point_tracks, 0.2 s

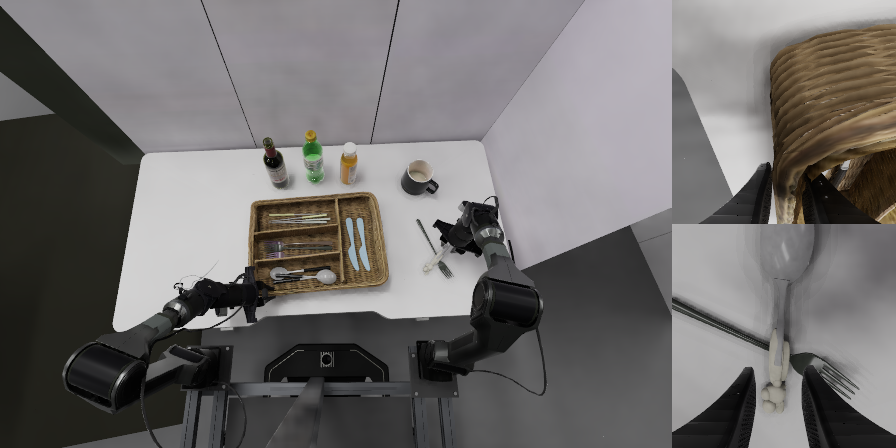R 330 63 972, -2 37 93, 78 59 -22, 25. L -187 194 934, 52 14 85, -9 -97 22, 17. Camera 1012, 1 -35 -94
0: (464.8, 231.2, 0.860)
1: (442.8, 241.1, 0.977)
2: (456.0, 250.4, 0.967)
10: (236.1, 295.0, 0.833)
11: (268.8, 286.7, 0.938)
12: (269.3, 300.1, 0.930)

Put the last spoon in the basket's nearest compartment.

0: (463.4, 230.6, 0.892)
1: (442.5, 239.3, 1.010)
2: (455.1, 249.0, 0.999)
10: (236.1, 294.9, 0.833)
11: (268.9, 288.3, 0.937)
12: (269.3, 298.3, 0.931)
